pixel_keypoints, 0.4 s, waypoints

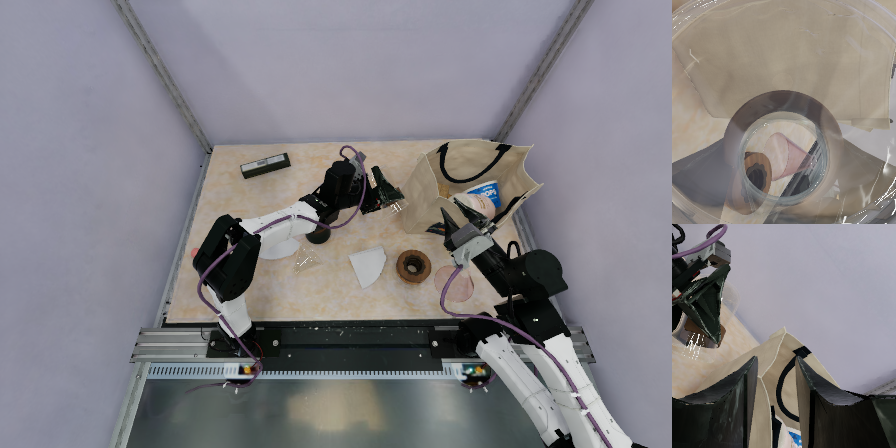R 244 -35 609, -55 -79 28, 63 -61 -48, 30. L 154 -70 805, 84 -25 49, 44 -23 -87, 76. Camera 854, -3 -50 -87

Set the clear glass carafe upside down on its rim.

R649550514599494492621470520 L525490548562470579548468527
